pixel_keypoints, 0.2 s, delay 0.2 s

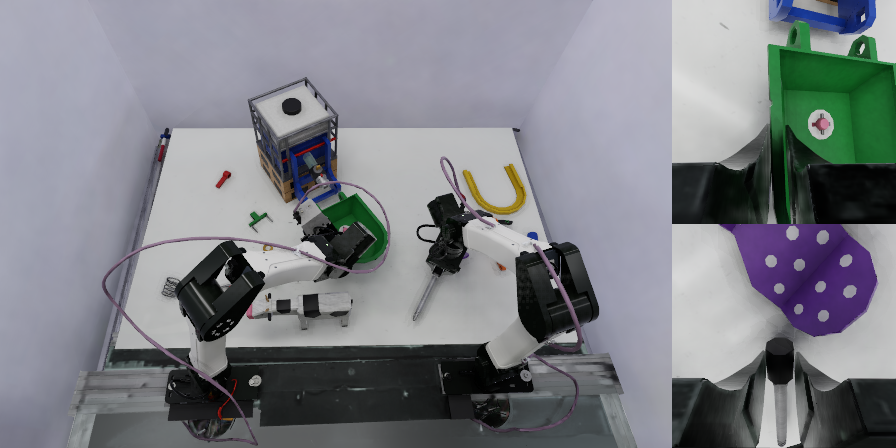R 268 112 1051, 14 29 95, 86 44 -26, 22. L -26 32 1033, -27 -43 86, 81 -59 -3, 10. Camera 981, 2 -52 -86

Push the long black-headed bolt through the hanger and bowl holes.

R610546482600557482607563487 L503554500492516500487522500
